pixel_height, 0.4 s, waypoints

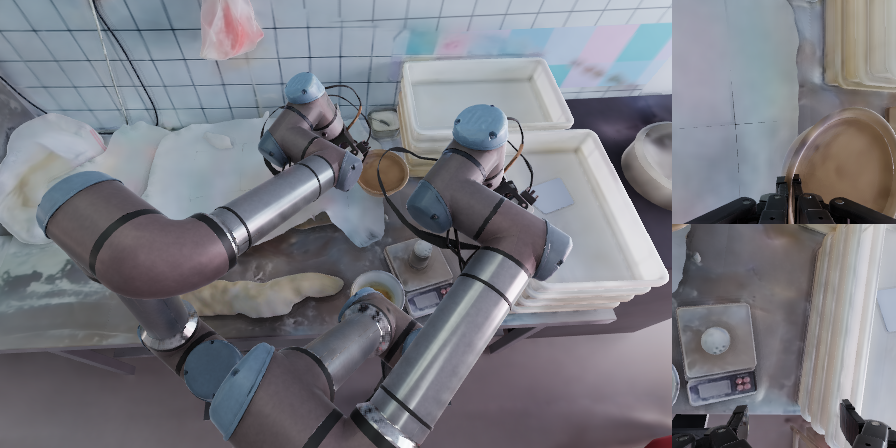R 298 701 412, 30 95 3, 93 -30 21, 74. L 42 814 645, 39 92 2, 92 -39 2, 6. Camera 1041, -1 86 50, 100 1 0

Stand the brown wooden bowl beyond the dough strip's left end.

R479221339500500500499 L293166325497520497494
